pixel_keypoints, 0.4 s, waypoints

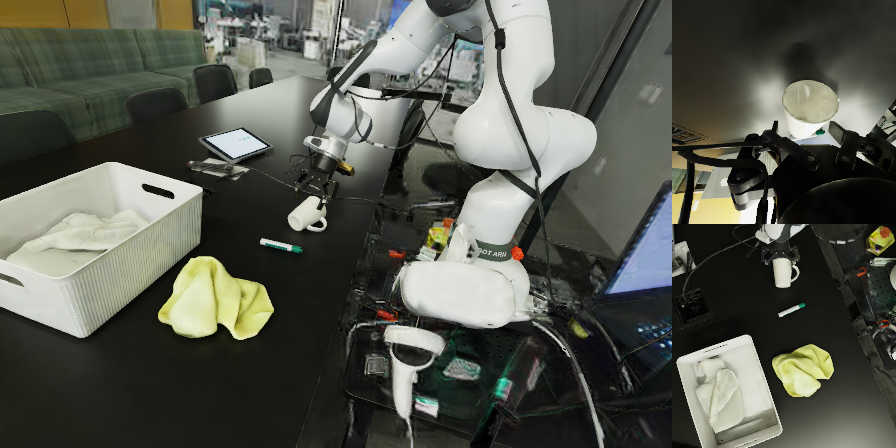R -91 -58 1043, -40 91 3, 81 37 -45, 88. Camera 575, 14 -84 -53

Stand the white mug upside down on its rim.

R471419414455465472482484472
